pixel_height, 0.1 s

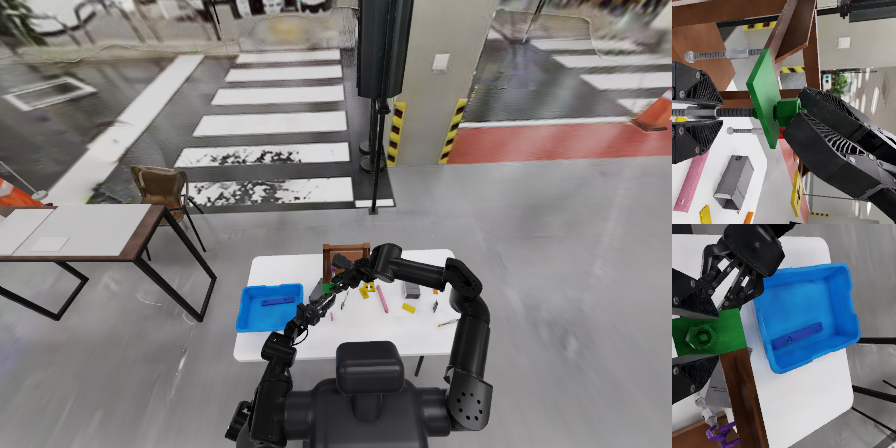R -44 1083 573, -59 79 13, 21 0 98, 33. L -54 1173 568, 69 13 72, 72 0 -69, 13. Camera 1376, -2 76 65, 100 3 0

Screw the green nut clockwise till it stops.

R334285293500499500497 L332296203500500500487
